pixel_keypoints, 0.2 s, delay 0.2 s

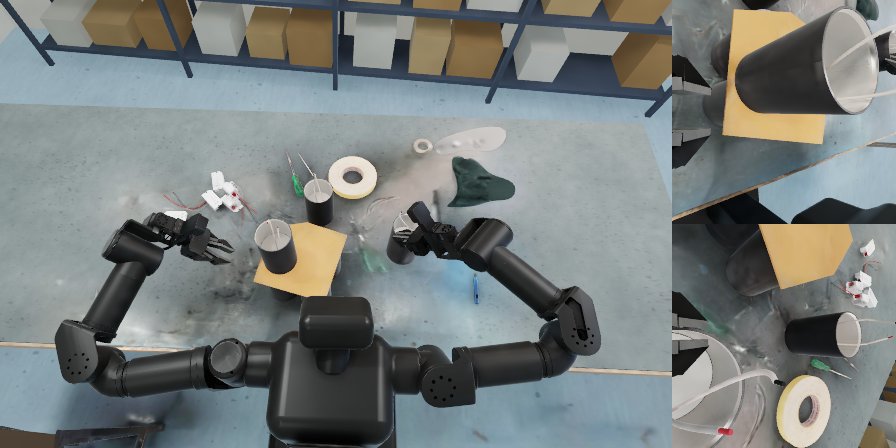R 195 43 1179, -55 -2 84, 64 -66 40, 10. L -316 91 1107, 70 42 58, -13 87 -48, 28. Camera 1281, 0 -49 -87

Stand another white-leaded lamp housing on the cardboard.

R571529418538533420541526418 L353522500389560498393534502
